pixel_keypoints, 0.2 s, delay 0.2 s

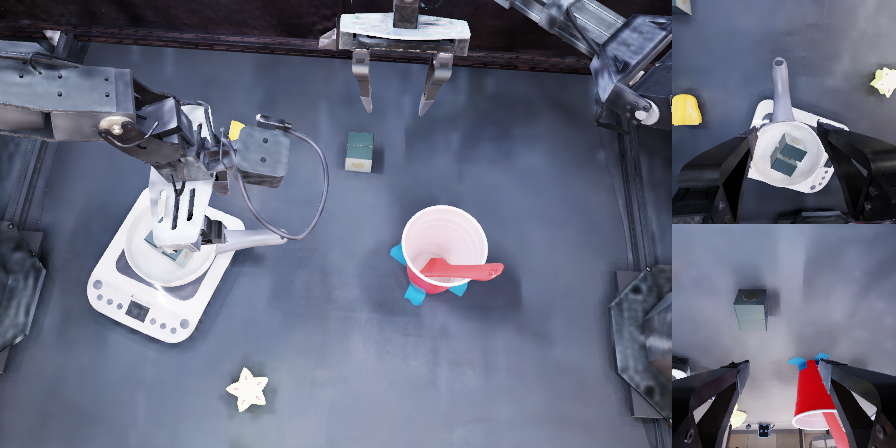R 77 -153 757, -3 74 68, 100 6 -2, 60. L -130 -11 668, 22 38 90, 0 92 -39, 55. Camera 761, 2 -38 -92

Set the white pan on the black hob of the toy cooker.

R570185500527319500592325500 L335403485385528485390432488
